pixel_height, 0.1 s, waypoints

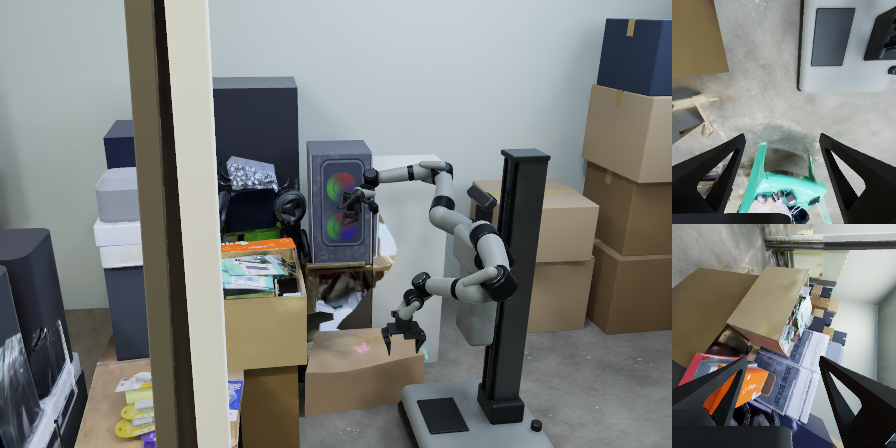R 26 749 2153, -50 39 -77, -9 -91 -40, 89. L 221 1062 1690, 1 100 2, 99 -1 11, 90. Base. Camera 1088, 0 34 94, 100 0 0

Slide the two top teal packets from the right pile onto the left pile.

R343215339500500499499 L403351026500500501499 B510498507
